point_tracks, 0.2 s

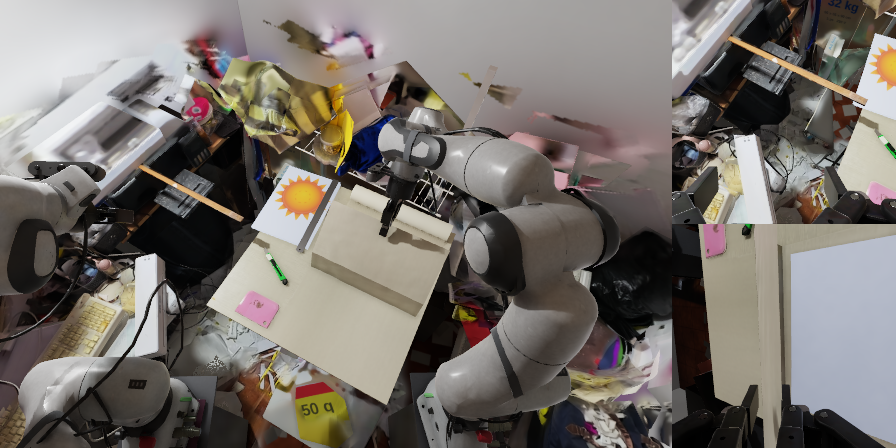R 142 18 1072, -26 86 43, 38 -31 87, 23. L -511 -14 837, -4 5 100, 100 2 4, 88. Camera 1116, 2 -53 -85
0: (398.7, 192.9, 1.021)
1: (382.8, 232.5, 1.054)
2: (386.8, 227.6, 1.091)
10: (75.6, 213.8, 0.717)
11: (135.2, 218.6, 0.839)
12: (86.5, 217.5, 0.835)

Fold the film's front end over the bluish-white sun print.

0: (401.2, 183.9, 1.066)
1: (384.4, 224.4, 1.080)
2: (390.8, 216.3, 1.151)
10: (75.6, 213.7, 0.717)
11: (135.3, 218.6, 0.839)
12: (86.6, 217.5, 0.835)
